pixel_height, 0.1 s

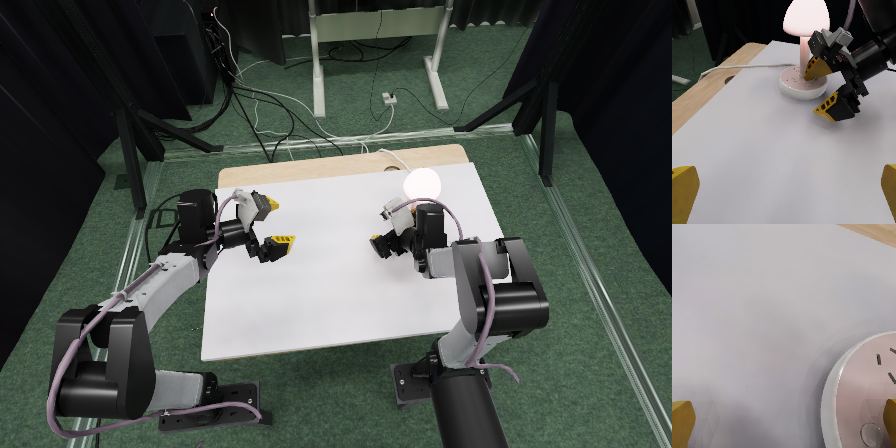R 126 806 480, -38 60 70, 82 -13 56, 93. L -137 661 412, 86 30 42, 45 -3 -89, 93. Camera 850, -2 85 52, 100 3 0

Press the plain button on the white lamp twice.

R391228044500500500501 L282222189500500500499
